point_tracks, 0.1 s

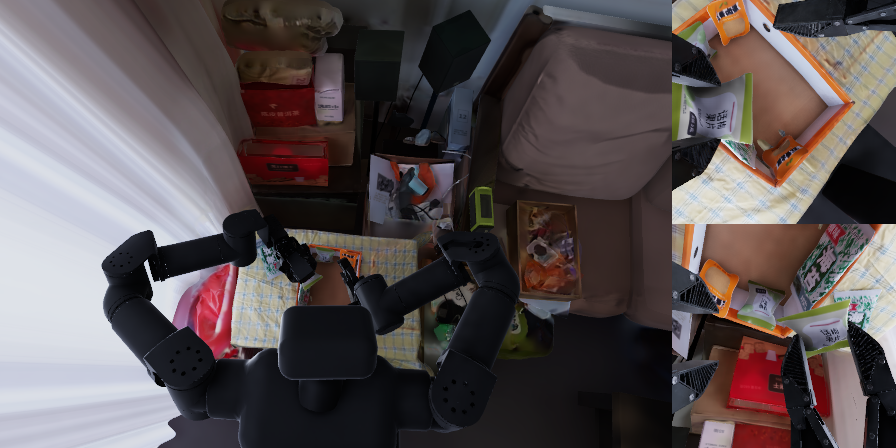R 20 124 1252, -32 -44 84, -22 -83 -51, 44. L -94 148 1271, 26 52 81, -79 60 -13, 48. Camera 1417, 0 -33 -94
0: (357.5, 289.0, 1.151)
1: (345.1, 274.2, 1.268)
2: (340.6, 257.5, 1.236)
10: (291.0, 254.8, 1.173)
11: (295.7, 280.1, 1.267)
12: (313.8, 266.3, 1.275)

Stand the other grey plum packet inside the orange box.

0: (364.6, 300.7, 1.140)
1: (346.4, 281.8, 1.249)
2: (339.9, 268.2, 1.207)
10: (302.3, 246.7, 1.173)
11: (310.5, 272.8, 1.262)
12: (324.8, 260.5, 1.270)
